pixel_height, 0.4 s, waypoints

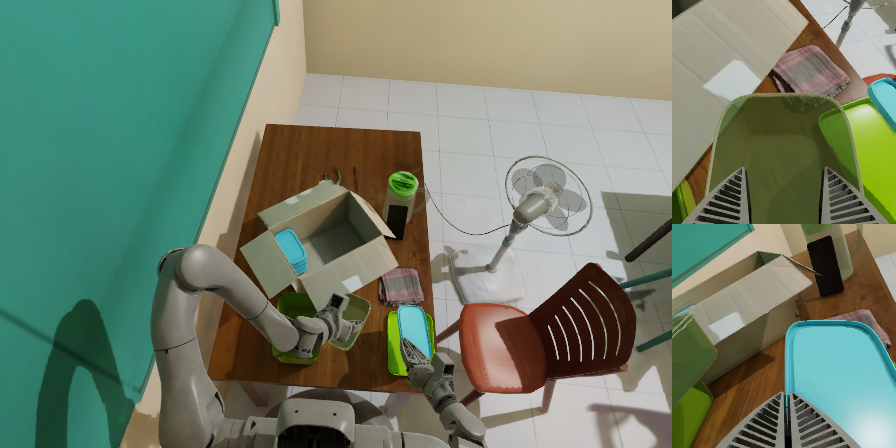R 227 1263 420, -32 46 83, 91 41 12, 1. L 58 1232 485, 37 81 45, 87 -12 -49, 61. Camera 1420, 1 82 57, 100 -1 0

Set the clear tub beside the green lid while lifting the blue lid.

R405343170504500522499 L364324148500502500510
